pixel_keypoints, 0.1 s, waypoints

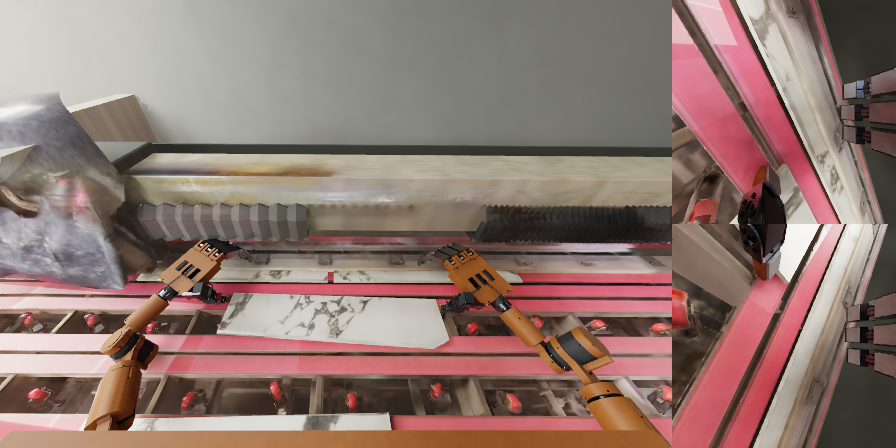R 369 240 794, -8 75 66, -42 57 -70, 114, tips -123 -32 147, -225 -161 109, -203 -194 106, -175 -220 93. L -385 220 812, 7 75 66, -27 -62 74, 115, tips -125 41 143, -208 171 110, -182 201 110, -153 225 98. Base. Camera 716, 1 -77 -63

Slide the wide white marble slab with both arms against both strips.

R620571497606582497603627494t499499499i501500500m500500500r500500500 L378560496395572492391615499t500501500m500500500 B500500500
